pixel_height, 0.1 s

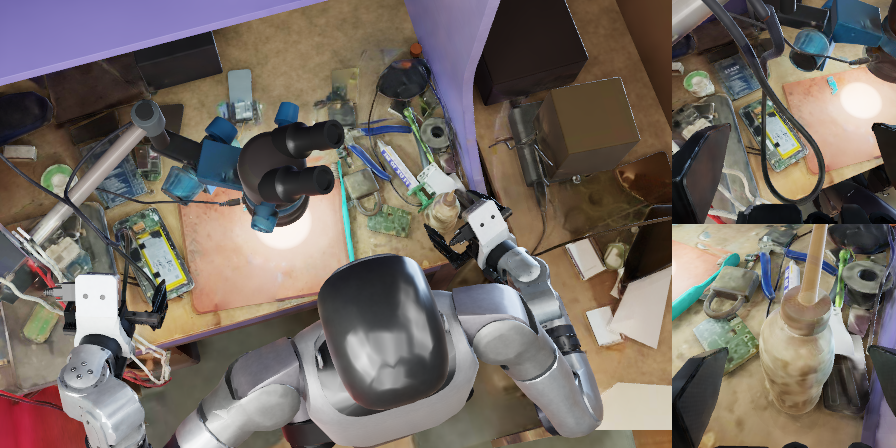R 174 1220 357, -55 46 70, 79 0 61, 81. L -261 1023 207, 9 59 80, 99 -1 -10, 81. Camera 1288, 0 96 27, 100 0 0

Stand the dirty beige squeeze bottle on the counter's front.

R445209061499500500500
